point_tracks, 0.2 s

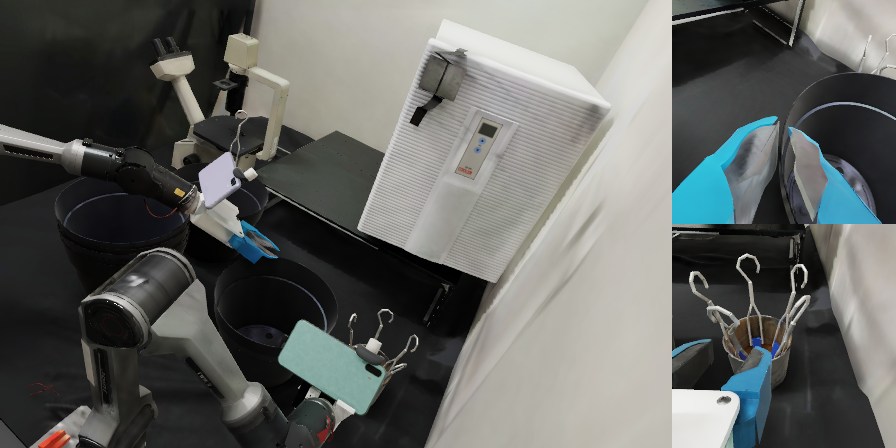R 28 271 823, 37 -4 93, 85 43 -31, 42. L -129 64 934, 70 49 52, 31 45 -84, 1. Camera 775, 28 -79 -55
0: (325.5, 400.4, 0.711)
1: (336.7, 364.5, 0.832)
2: (366.1, 382.7, 0.813)
10: (225.1, 226.6, 0.872)
11: (274.4, 257.6, 0.925)
12: (272.4, 252.4, 0.943)

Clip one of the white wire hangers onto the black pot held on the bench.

0: (330.2, 395.5, 0.720)
1: (341.2, 359.7, 0.841)
2: (370.1, 377.4, 0.821)
10: (225.1, 226.6, 0.872)
11: (274.3, 257.4, 0.925)
12: (272.5, 252.5, 0.942)
